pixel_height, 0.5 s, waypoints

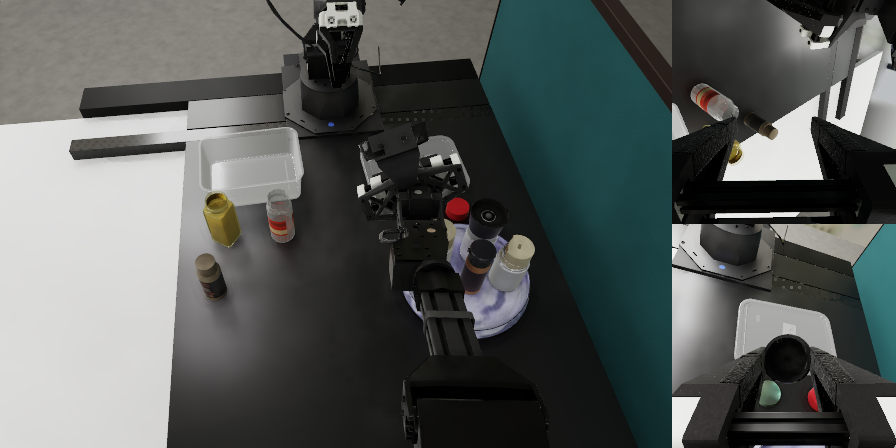R 110 620 566, 2 38 92, 93 -34 12, 34. L 5 521 655, 5 71 -70, 7 -71 -71, 58. Camera 815, 0 81 59, 100 0 0

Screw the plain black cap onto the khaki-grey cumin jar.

R373196193537484477466 L336090286500499501501
